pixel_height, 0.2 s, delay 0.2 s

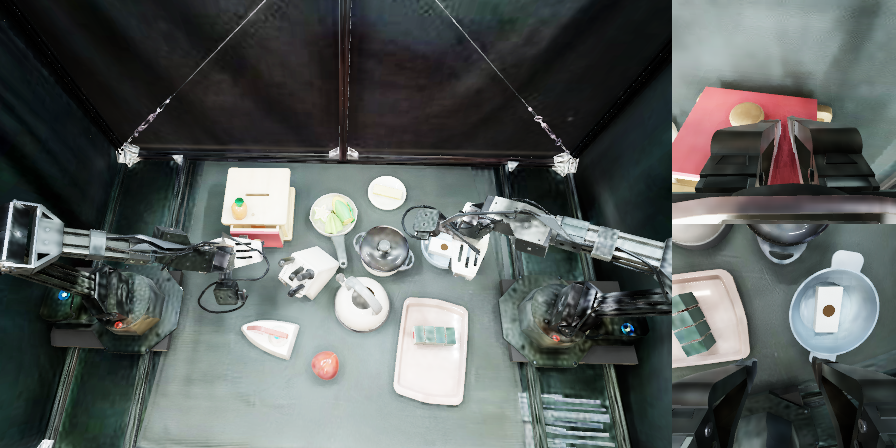R 255 868 304, 0 100 0, 31 0 95, 47. L -227 955 371, 12 89 44, -99 13 -1, 5. Camera 1015, -1 91 40, 100 1 0

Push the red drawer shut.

R460258146500500500501 L244238051510501504499
